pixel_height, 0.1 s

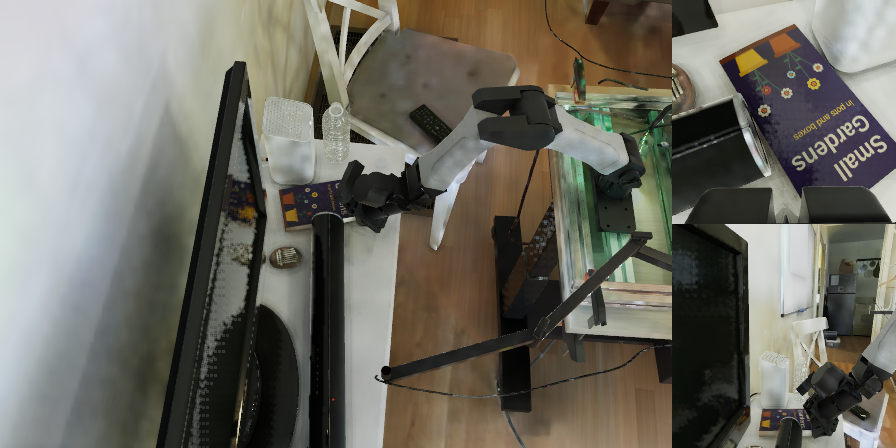R 51 1293 666, -58 78 24, 37 -1 93, 0. Camera 1321, 0 89 46, 100 1 0

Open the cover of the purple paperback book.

R360219021500503500500
